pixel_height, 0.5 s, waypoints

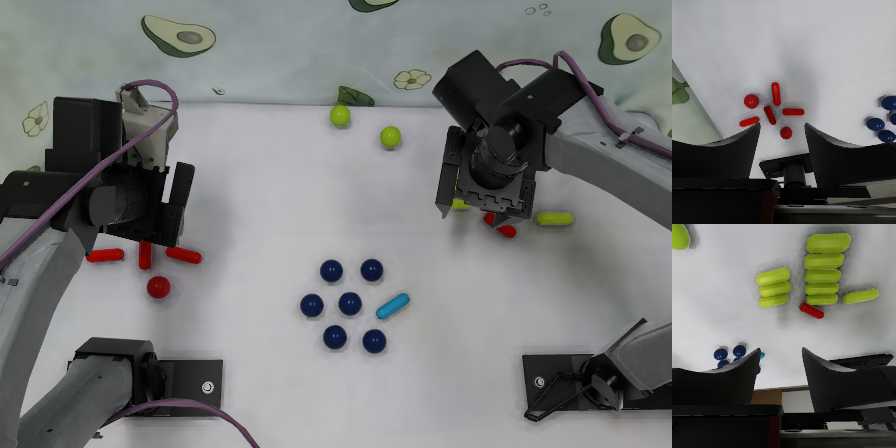R 183 727 272, 1 99 13, 98 1 -21, 65. L -238 715 257, 10 90 42, 97 1 -24, 70. Camera 819, 0 94 33, 100 0 0

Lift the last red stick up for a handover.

R512208065486551505501 L153219104500500500501
